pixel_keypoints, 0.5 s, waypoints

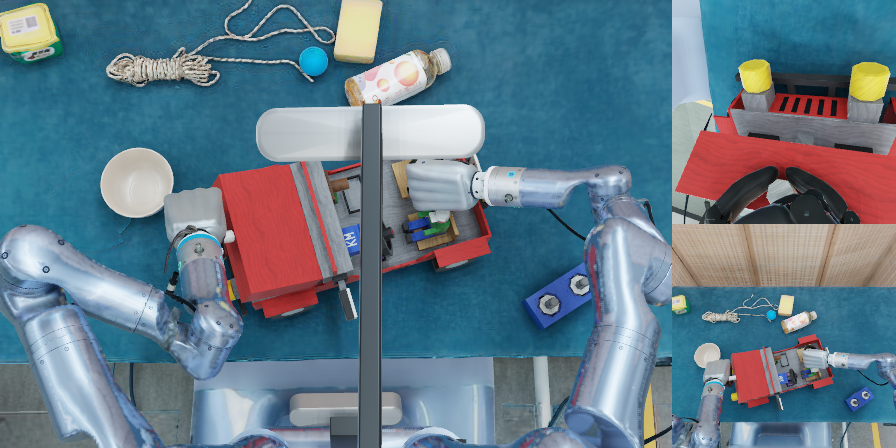R 159 -77 1331, 16 3 99, -96 22 15, 6, tips -26 101 103, -48 107 128, -53 87 95, -55 85 65, -70 83 53. L -169 27 1221, 42 36 83, -19 -86 47, 6, tips 17 103 107, 42 105 132, 38 76 82, 48 75 63, 62 70 51. Camera 1346, 0 -25 -97

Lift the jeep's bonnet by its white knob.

R595417500605426500593430500t500500500 L378437434406491444409509445
